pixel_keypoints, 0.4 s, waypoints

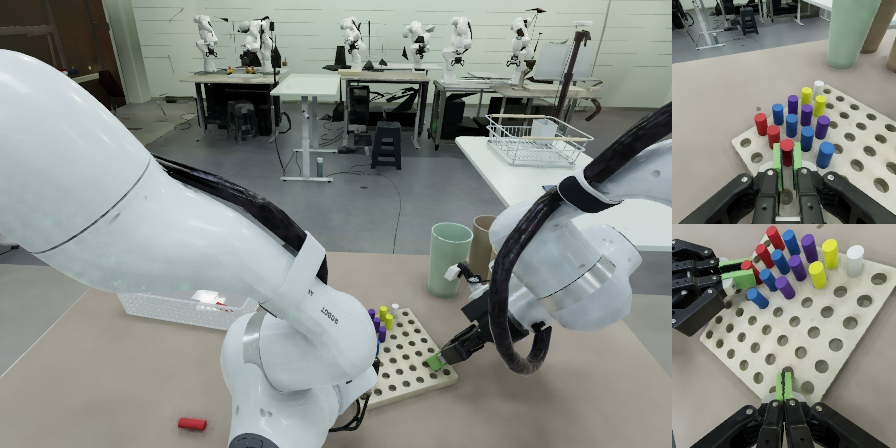R 175 243 676, -66 62 42, 52 -3 85, 0. L 33 216 707, 33 -8 94, 93 17 -31, 12. Camera 565, 1 -88 -48

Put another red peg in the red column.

R654653500 L497719505524680506514675501
